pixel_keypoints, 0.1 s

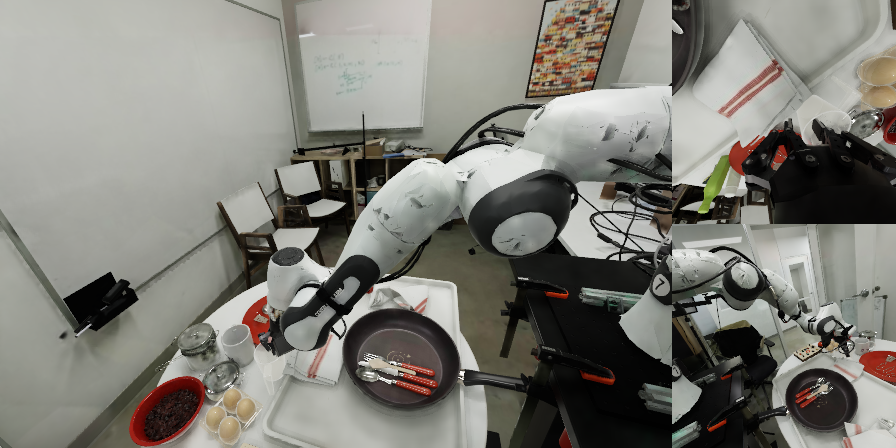R -148 348 775, -12 84 54, -84 20 -50, 40. Camera 712, -8 -90 -44

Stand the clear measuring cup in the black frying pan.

R448641507455677504438687509
